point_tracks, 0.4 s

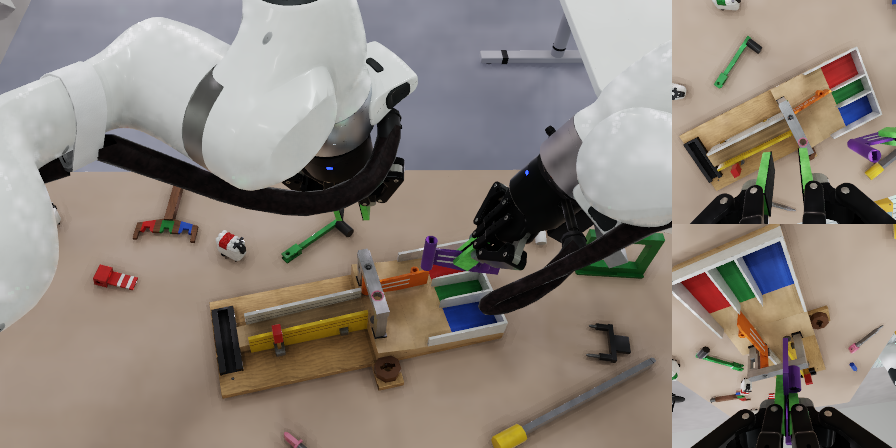R 162 41 807, -52 56 64, -8 72 -69, 4. L 19 -19 777, 15 47 87, 98 0 -18, 27. Camera 836, 0 -62 -79
0: (536.0, 200.9, 0.730)
1: (465.7, 249.6, 0.816)
2: (466.8, 264.5, 0.799)
10: (336.9, 151.1, 0.673)
11: (371.8, 207.8, 0.773)
12: (332.8, 207.9, 0.782)

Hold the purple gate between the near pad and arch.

0: (505.0, 230.4, 0.772)
1: (441.6, 273.3, 0.858)
2: (443.2, 286.1, 0.845)
10: (366.2, 116.4, 0.701)
11: (391.9, 191.0, 0.790)
12: (353.7, 196.9, 0.790)
